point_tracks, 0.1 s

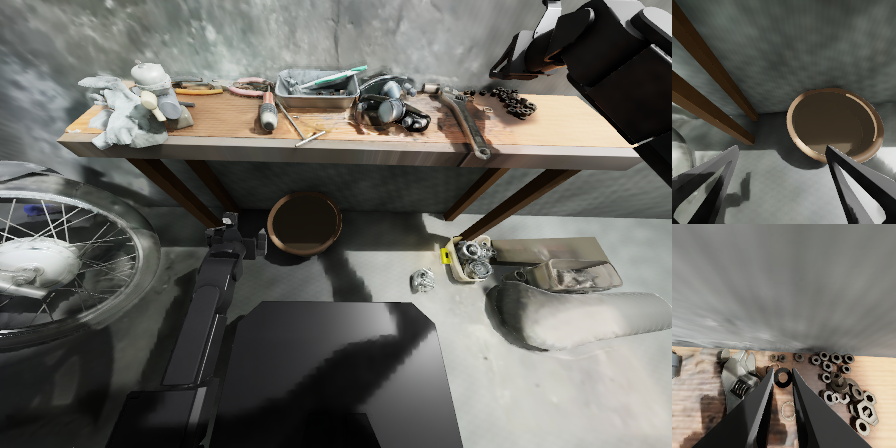R 386 -363 446, -7 -37 93, 100 -2 6, 20. L -271 21 558, -11 -49 86, 98 9 18, 99. Base. Camera 267, 3 -50 -87
0: (557.2, 45.2, 0.335)
1: (490.8, 70.8, 0.445)
2: (506.8, 71.2, 0.447)
10: (229.7, 256.9, 0.454)
11: (265.7, 232.5, 0.568)
12: (223.0, 229.3, 0.547)
base: (0.000, 0.000, 0.000)

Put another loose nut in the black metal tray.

0: (553.9, 36.5, 0.318)
1: (489.2, 66.3, 0.429)
2: (501.2, 66.8, 0.430)
